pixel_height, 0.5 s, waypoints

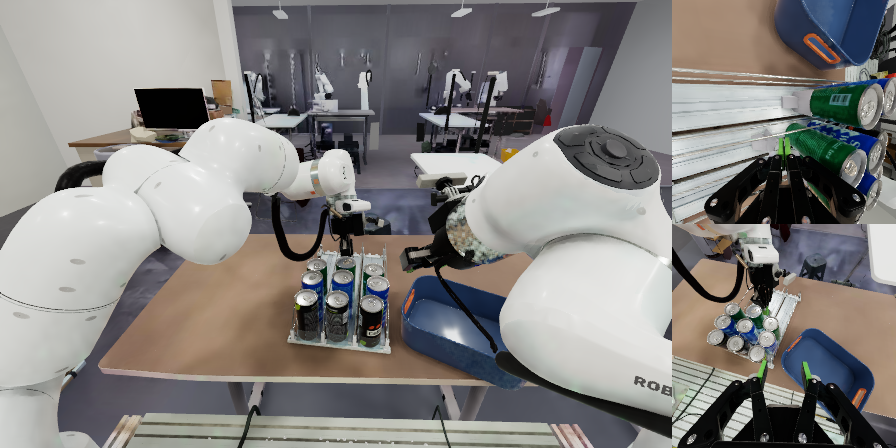R 167 316 429, -13 76 64, 98 0 20, 59. L 37 499 640, 11 89 -44, -12 -43 -89, 1. Camera 569, 0 47 88, 100 1 0

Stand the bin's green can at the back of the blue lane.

R427265255499499500501 L348261113501500500499
